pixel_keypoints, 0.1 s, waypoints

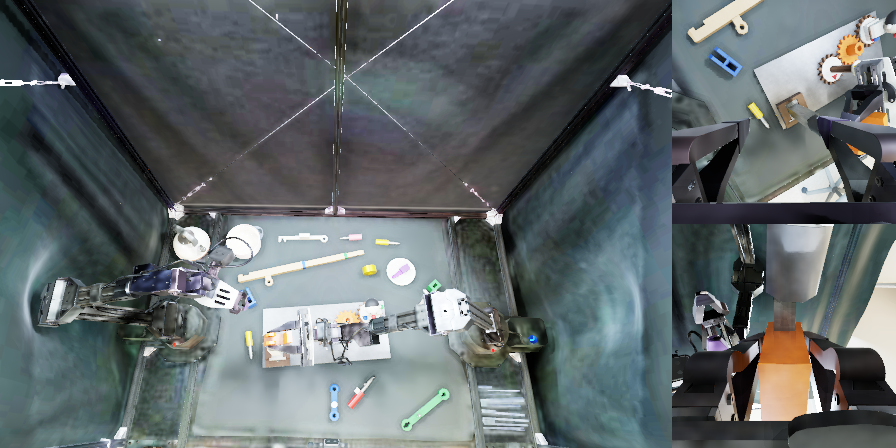R -170 305 999, -93 -3 -37, 11 93 -36, 28. L -266 206 992, 34 37 86, 89 16 -43, 60. Camera 1256, 2 -45 -90

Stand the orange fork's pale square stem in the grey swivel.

R479666502436665499437677510 L370601501412624499387610503
